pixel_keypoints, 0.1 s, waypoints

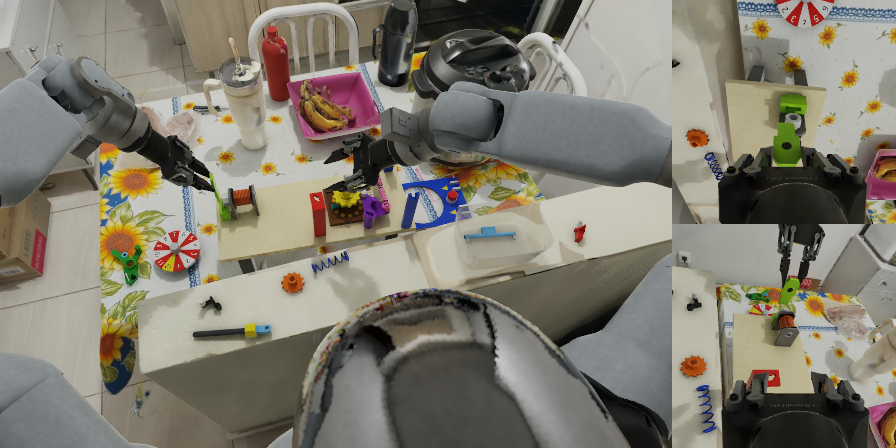R -15 -93 853, -69 19 70, -3 -97 23, 52. L -255 -84 897, 48 38 79, -26 -80 54, 33. Camera 1019, 0 -53 -85

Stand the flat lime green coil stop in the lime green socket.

R539400500493456499492400501 L329383503374425492375435513
